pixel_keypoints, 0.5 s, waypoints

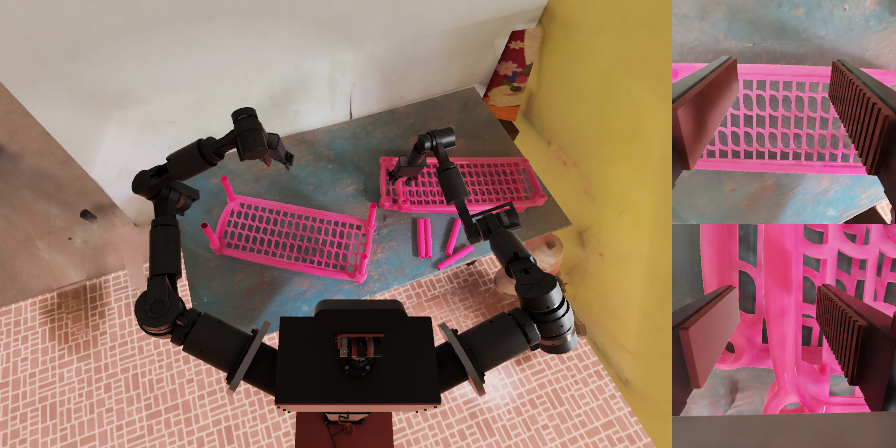R 257 -166 1565, -5 25 97, 100 -3 6, 48. L -182 -191 1233, 7 14 99, 98 18 -9, 55. Camera 1408, 0 -47 -88

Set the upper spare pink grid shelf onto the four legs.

R569427511560443511565443509 L434392500456414500431408500
